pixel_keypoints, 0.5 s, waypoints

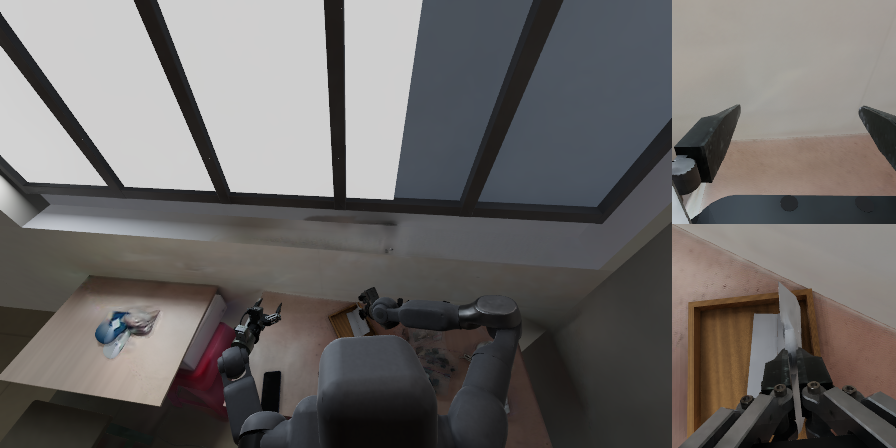R 121 399 1268, -19 31 93, 90 -33 29, 8. L -277 334 1200, 24 -48 85, 97 15 -19, 88. Camera 1299, -3 -71 -71

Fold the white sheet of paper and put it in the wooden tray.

R523647512515647513518644509
